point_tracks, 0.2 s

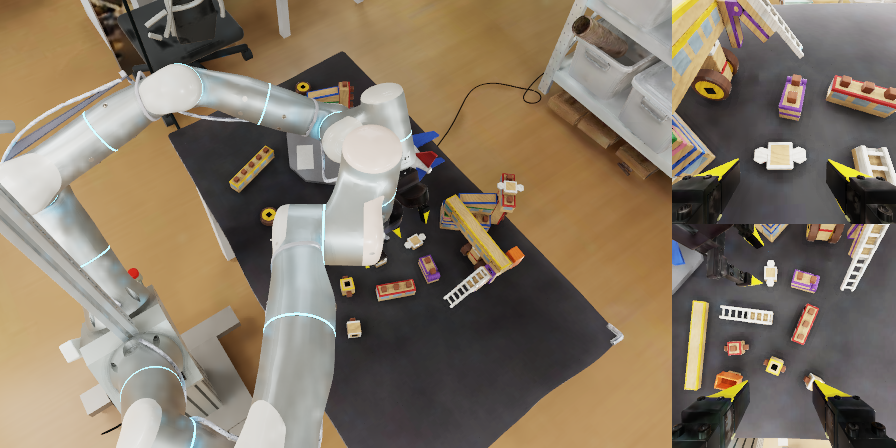R 55 66 1167, 0 50 86, 56 72 -42, 57. L 194 4 1385, 26 80 54, -85 45 -26, 76. Camera 1260, 0 -50 -87
0: (363.5, 226.7, 1.064)
1: (351.0, 241.0, 1.183)
2: (371.3, 266.9, 1.151)
10: (401.5, 187.2, 1.321)
11: (395.1, 234.0, 1.373)
12: (424.9, 217.6, 1.398)

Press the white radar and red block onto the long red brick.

0: (363.4, 226.9, 1.064)
1: (350.7, 240.9, 1.184)
2: (371.5, 267.2, 1.151)
10: (403.3, 190.3, 1.328)
11: (396.6, 236.8, 1.379)
12: (426.7, 220.3, 1.405)
